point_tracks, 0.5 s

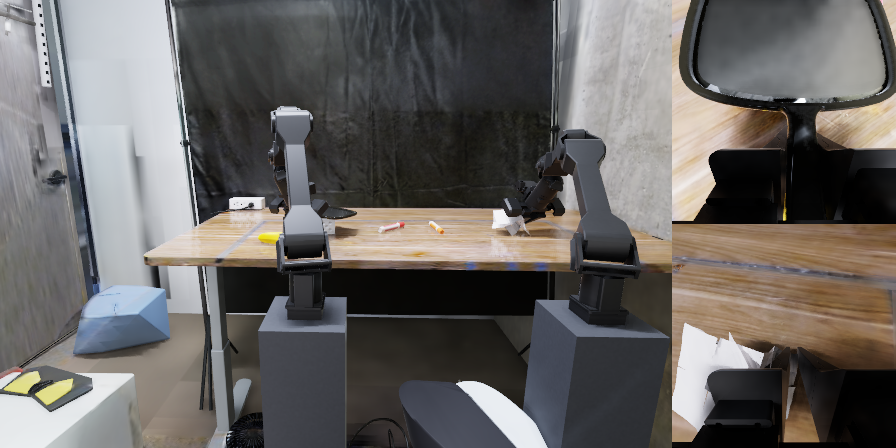R 601 -7 1249, -10 62 78, 99 -2 14, 7. L -91 5 1174, 30 77 57, 82 11 -57, 10. Camera 301, -1 -98 -22
0: (541.3, 196.6, 1.156)
1: (518.4, 221.9, 1.247)
2: (525.9, 221.7, 1.251)
10: (291.7, 193.7, 1.106)
11: (309.9, 226.3, 1.166)
12: (302.2, 225.2, 1.183)

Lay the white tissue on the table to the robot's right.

0: (542.7, 198.6, 1.157)
1: (520.7, 223.4, 1.250)
2: (526.4, 223.3, 1.253)
10: (292.3, 196.8, 1.107)
11: (309.5, 229.1, 1.168)
12: (304.4, 228.4, 1.179)
